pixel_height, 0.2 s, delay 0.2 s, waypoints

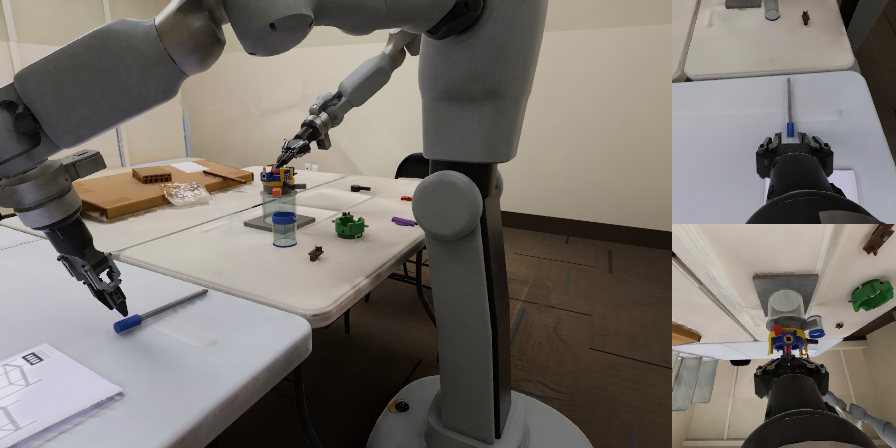R -167 199 1226, -49 47 -73, 83 -1 -55, 4. L -352 327 625, 19 94 29, 83 0 -56, 38. Camera 371, 0 29 96, 100 0 0

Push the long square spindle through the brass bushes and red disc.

R278166172500500500496 L119311036499500500500
